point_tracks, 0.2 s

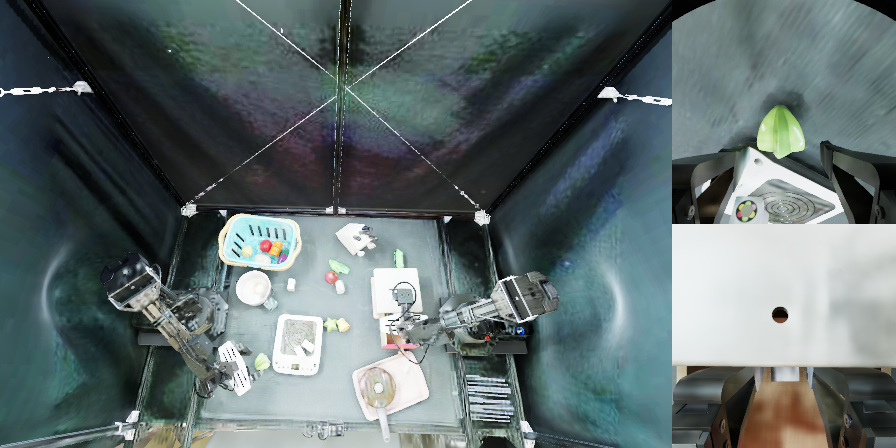R 208 323 1152, -4 5 100, 100 -2 4, 30. L -256 437 1065, 29 29 91, -53 -75 40, 58. Camera 1220, 2 -44 -90
0: (405.7, 327.5, 1.032)
1: (389.8, 318.9, 1.151)
2: (404.3, 318.4, 1.153)
10: (233.6, 366.1, 0.956)
11: (249.7, 351.4, 1.081)
12: (260.4, 373.9, 1.050)

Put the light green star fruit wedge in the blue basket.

0: (405.8, 327.4, 1.032)
1: (389.9, 318.9, 1.151)
2: (404.4, 318.4, 1.153)
10: (233.5, 366.1, 0.956)
11: (249.6, 351.4, 1.081)
12: (260.4, 374.0, 1.049)
